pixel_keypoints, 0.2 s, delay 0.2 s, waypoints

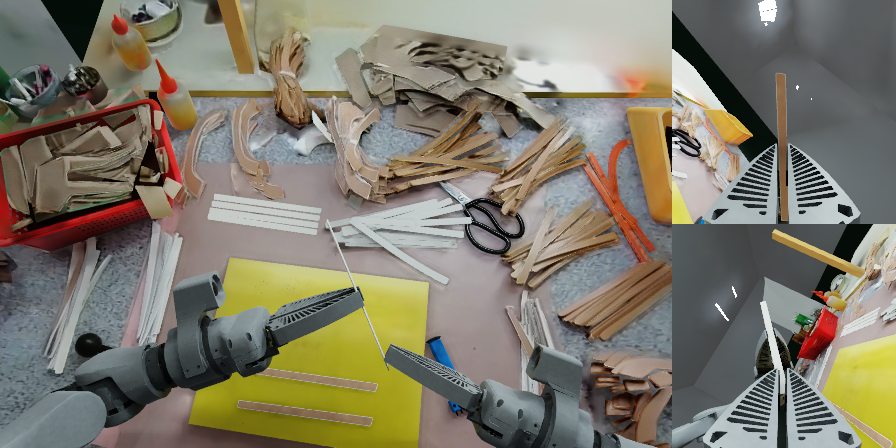R 77 167 645, -90 -42 13, 13 3 99, 7. L 18 93 633, 93 -35 -11, -4 21 -98, 10. Camera 834, -4 -45 -89

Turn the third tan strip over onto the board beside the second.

R648763502561703488561691513 L427659499515618503514606496
